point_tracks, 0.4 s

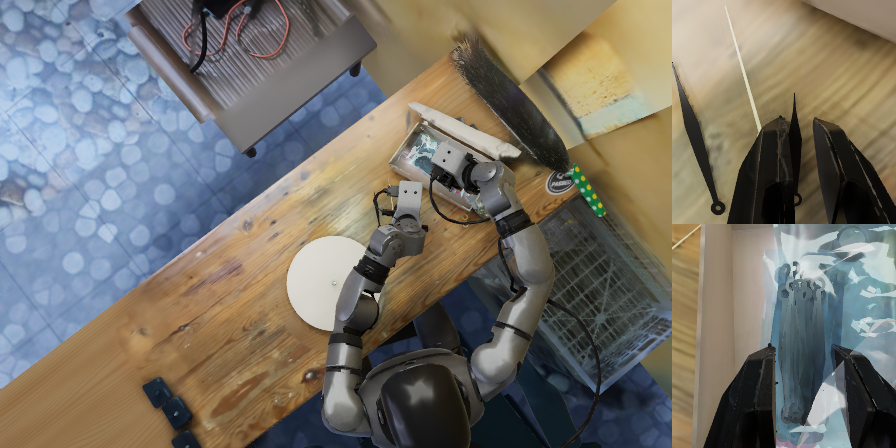R 231 -120 1149, -44 -19 88, 50 -87 6, 30. L 150 -35 1166, 5 -38 92, 100 10 -2, 14. Camera 1175, 0 -5 -100
0: (476.9, 175.8, 1.043)
1: (434.8, 179.4, 1.148)
2: (445.8, 160.0, 1.150)
10: (406.8, 229.3, 1.056)
11: (410.5, 209.1, 1.166)
12: (395.4, 207.6, 1.167)

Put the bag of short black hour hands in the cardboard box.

0: (479.7, 174.9, 1.044)
1: (437.8, 178.0, 1.148)
2: (449.0, 159.0, 1.151)
10: (408.0, 229.5, 1.054)
11: (411.4, 208.7, 1.164)
12: (395.7, 207.0, 1.164)
